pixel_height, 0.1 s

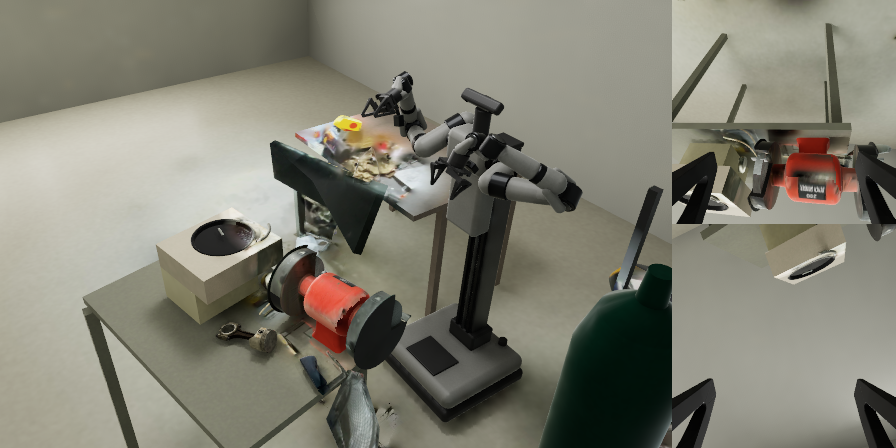R 125 891 2012, -75 36 -55, 44 -36 -83, 90. L 347 989 1646, -37 92 -13, 58 12 -80, 89. Base. Camera 1316, 0 56 83, 100 0 0

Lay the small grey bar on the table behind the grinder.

R370112433500499500499 L443187333502501495500
